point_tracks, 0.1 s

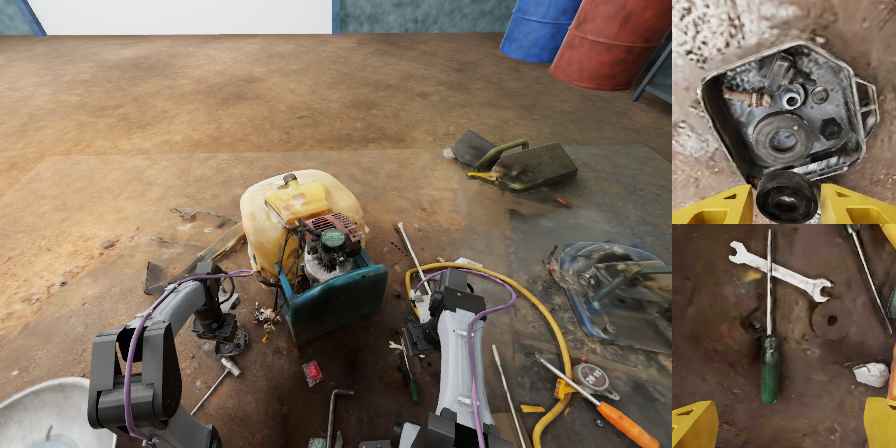R 213 288 717, -2 59 80, 99 -10 10, 58. L -305 305 810, 0 71 70, 99 8 -9, 26. Camera 1106, 1 -70 -72
0: (440.9, 328.8, 0.620)
1: (409.7, 346.9, 0.713)
2: (441.1, 342.4, 0.721)
10: (209.7, 315.0, 0.726)
11: (231.2, 338.1, 0.808)
12: (214.9, 336.1, 0.812)

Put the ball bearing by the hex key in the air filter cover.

0: (440.8, 328.9, 0.620)
1: (409.7, 346.9, 0.713)
2: (441.2, 342.4, 0.720)
10: (210.3, 316.6, 0.735)
11: (226.5, 338.6, 0.819)
12: (219.5, 337.6, 0.820)
